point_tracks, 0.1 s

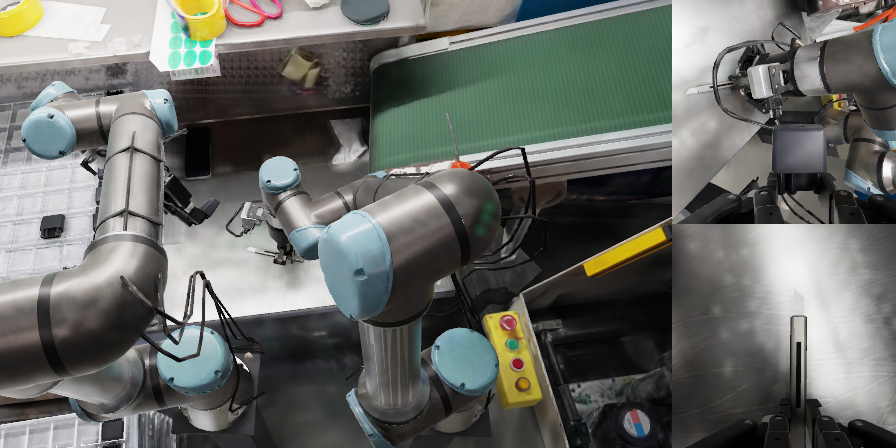R -105 70 1336, 0 52 85, 22 -83 51, 17. L -268 -12 1101, 68 63 36, 56 -14 -82, 36. Camera 1190, 0 -52 -85
0: (285.9, 227.8, 1.233)
1: (287.5, 262.0, 1.326)
2: (291.7, 248.0, 1.345)
10: (141.2, 174.8, 1.057)
11: (198.3, 215.1, 1.078)
12: (187.4, 219.7, 1.124)

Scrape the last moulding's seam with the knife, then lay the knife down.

0: (285.9, 227.8, 1.233)
1: (288.5, 258.8, 1.331)
2: (290.8, 251.2, 1.341)
10: (141.2, 174.8, 1.058)
11: (194.7, 216.6, 1.092)
12: (190.8, 218.3, 1.109)
